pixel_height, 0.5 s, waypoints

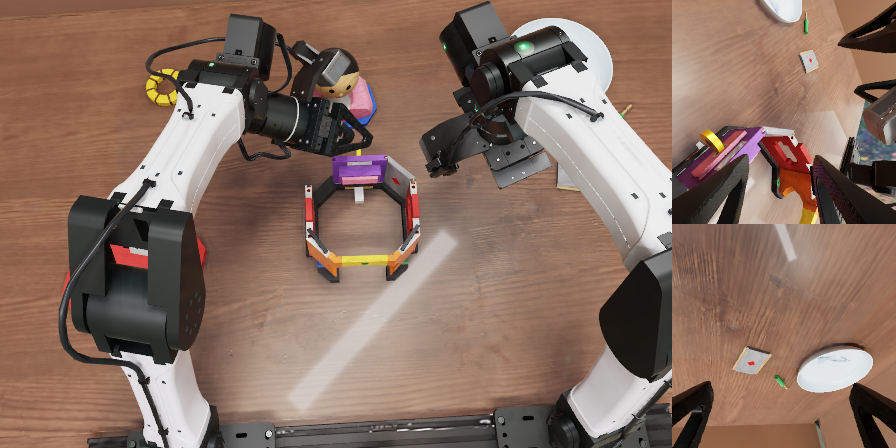R 210 687 358, 26 93 24, -38 -14 92, 92. L 14 692 365, 84 55 4, 50 -73 -48, 44. Camera 850, -2 94 33, 100 2 0

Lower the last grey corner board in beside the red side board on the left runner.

R545142151494512522501 L379126182507486511501
